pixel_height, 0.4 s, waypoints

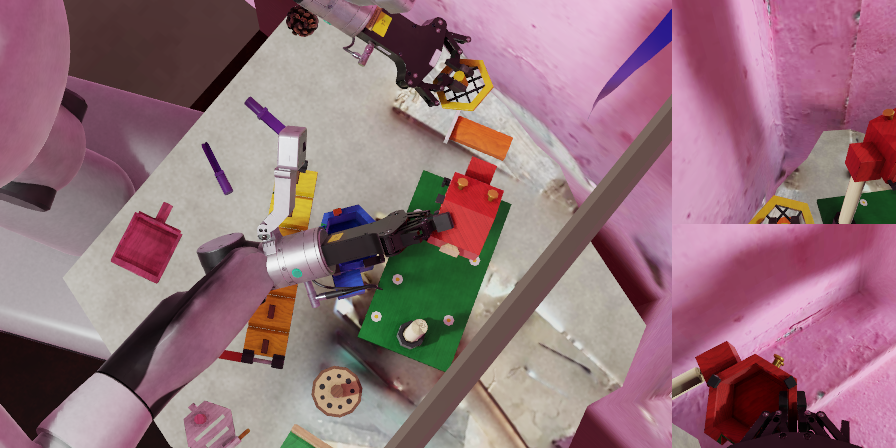R 115 1118 204, 93 -32 20, -20 -86 -46, 8. L 144 1171 384, 82 41 -40, -45 2 -89, 13. Camera 1343, 0 98 18, 100 0 0

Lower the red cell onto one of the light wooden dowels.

R441221222498500499492 L458078173500500500487
